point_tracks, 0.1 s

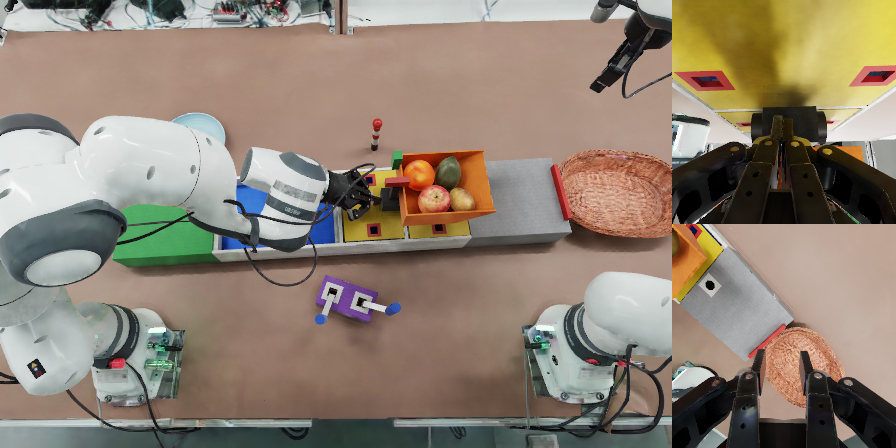R 523 -281 777, 2 34 94, 63 -73 25, 32. L 98 -59 983, 78 17 61, -4 -95 32, 0. Camera 1036, -2 -34 -94
0: (648.1, 30.7, 0.664)
1: (598.1, 88.4, 0.771)
2: (610.4, 71.4, 0.784)
10: (338.0, 189.2, 0.911)
11: (375.3, 196.4, 0.986)
12: (375.9, 203.9, 0.980)

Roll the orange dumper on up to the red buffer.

0: (648.1, 30.8, 0.664)
1: (598.1, 88.6, 0.770)
2: (610.6, 71.3, 0.784)
10: (361.0, 187.6, 0.920)
11: (396.1, 195.1, 0.996)
12: (397.0, 202.5, 0.989)
